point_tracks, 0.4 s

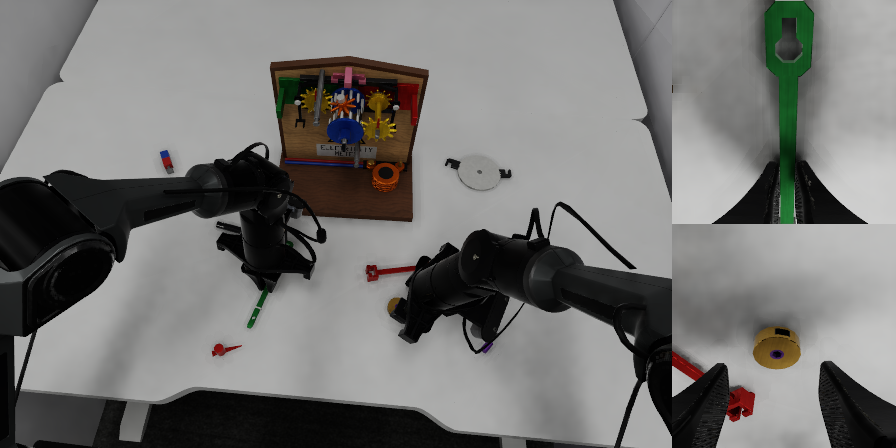R 104 112 695, -30 32 90, -48 76 -44, 47. L -105 90 742, -6 64 77, 94 29 -17, 7. Camera 702, 0 -50 -87
0: (450.6, 283.8, 0.588)
1: (417.1, 282.7, 0.710)
2: (398.1, 320.8, 0.680)
10: (263.9, 233.4, 0.651)
11: (276.2, 284.6, 0.740)
12: (260.2, 279.2, 0.745)

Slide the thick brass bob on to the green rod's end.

0: (444.3, 286.3, 0.600)
1: (412.5, 285.5, 0.722)
2: (394.1, 322.9, 0.693)
10: (264.0, 233.5, 0.651)
11: (274.1, 283.9, 0.741)
12: (262.3, 279.8, 0.744)
